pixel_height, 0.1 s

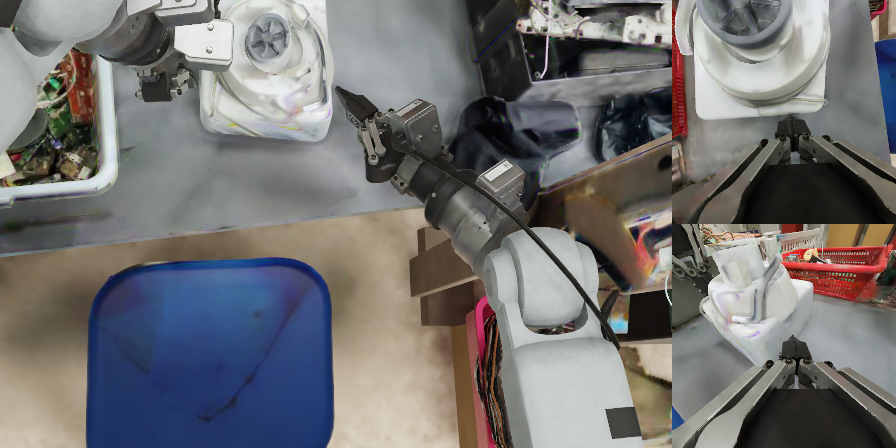R 161 813 310, -54 43 72, 82 6 57, 0. L -1 804 309, 29 95 11, 5 10 -99, 0. Camera 849, 18 96 20, 98 -19 0

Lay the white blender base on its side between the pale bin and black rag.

R335091033498500502500 L193080041499499501500
